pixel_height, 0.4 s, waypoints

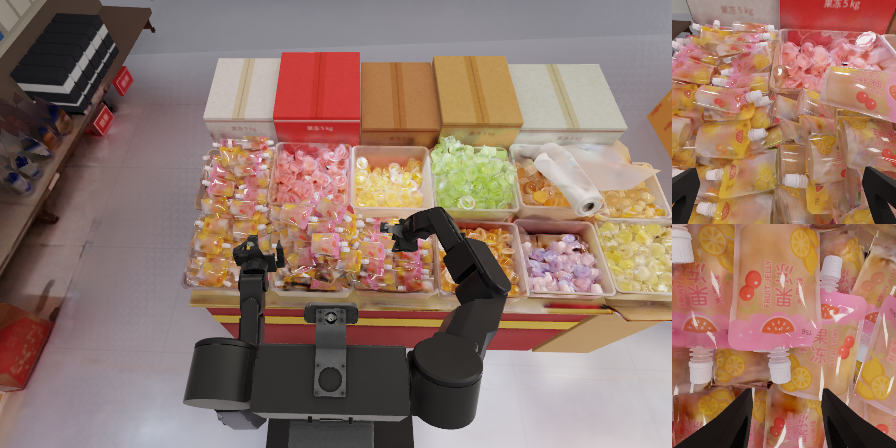R 173 1215 618, -41 91 6, 7 -3 100, 42. L -249 1083 557, 0 37 93, 100 -1 1, 99. Camera 1404, -2 87 50, 100 2 0

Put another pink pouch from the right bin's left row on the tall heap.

R391251159497500500501 L263244321500500500499
